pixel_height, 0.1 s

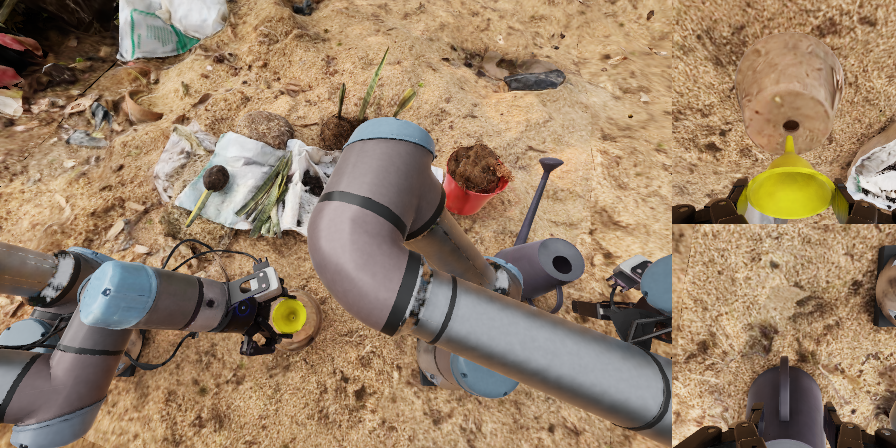R 506 566 49, 1 98 20, -100 0 6, 52. L -102 574 33, 55 83 -4, 6 1 100, 69. Camera 788, -1 93 38, 100 1 0

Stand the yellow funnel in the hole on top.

R591307221500500500499 L290316203500500500459
